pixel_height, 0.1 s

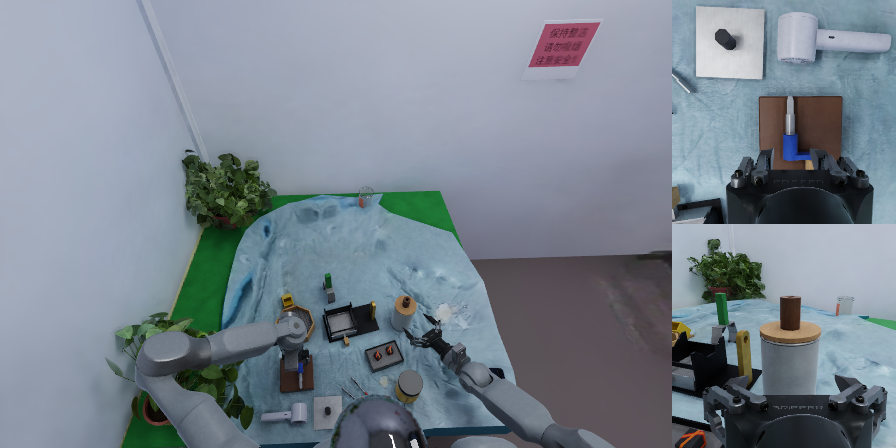R 272 1230 589, -52 25 82, 84 0 54, 102. L -165 1263 431, 0 100 0, -100 0 -9, 45. Camera 1345, -2 75 67, 100 2 0

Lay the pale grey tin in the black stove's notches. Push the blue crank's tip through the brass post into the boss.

R410317108500500500501 L299367069500500500499
